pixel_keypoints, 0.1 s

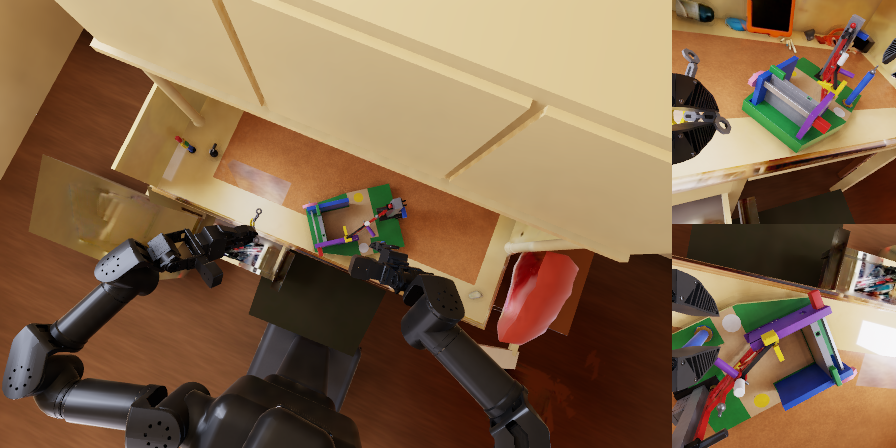R 105 84 935, -27 -18 95, 24 -96 -11, 28. L -244 28 960, 70 -19 69, -36 74 56, 9. Camera 1126, 0 -12 -99

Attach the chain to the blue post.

R556565502535555500538535501 L381533502419523497422515502
